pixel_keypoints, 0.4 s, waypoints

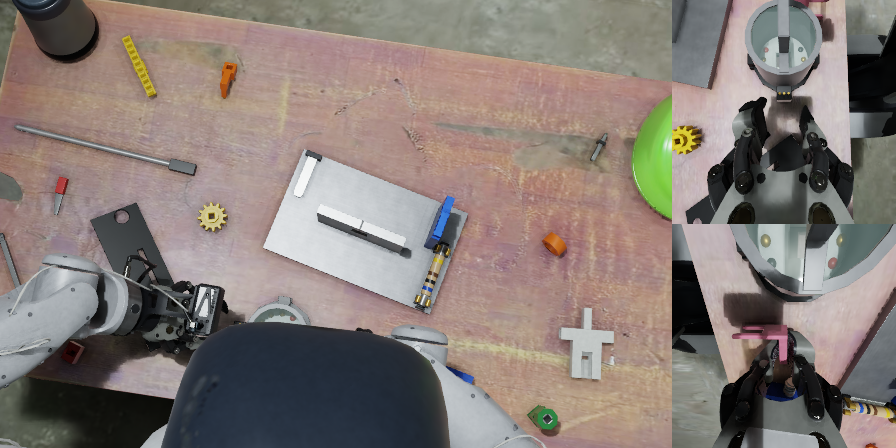R 12 204 1273, -36 9 93, 15 -98 16, 10. L -181 151 1246, 69 23 68, -16 97 -16, 42. Camera 1303, 0 -15 -99

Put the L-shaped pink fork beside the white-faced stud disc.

R540707500506721499510677501 L311632500376683500383618500
